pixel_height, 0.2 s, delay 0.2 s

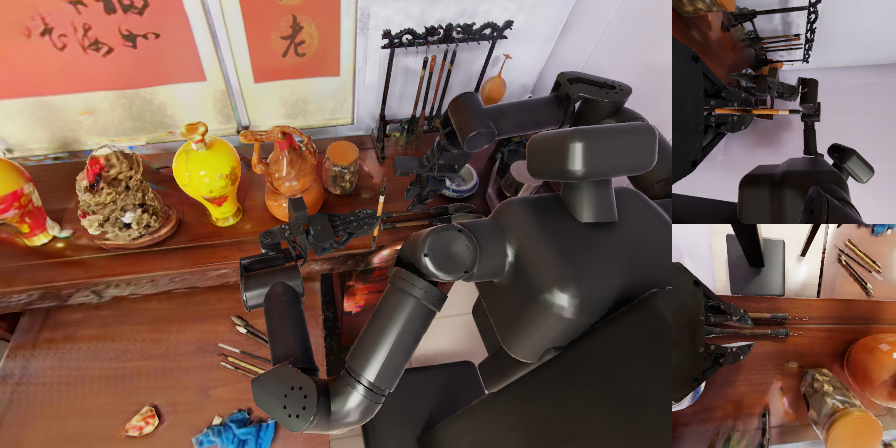R 226 860 706, -23 96 15, -12 -18 98, 31. L 90 684 514, 93 4 36, 36 2 -93, 9. Camera 1173, 0 81 59, 100 0 0

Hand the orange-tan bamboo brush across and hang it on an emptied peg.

R405207309496498511501 L375218489500500500491
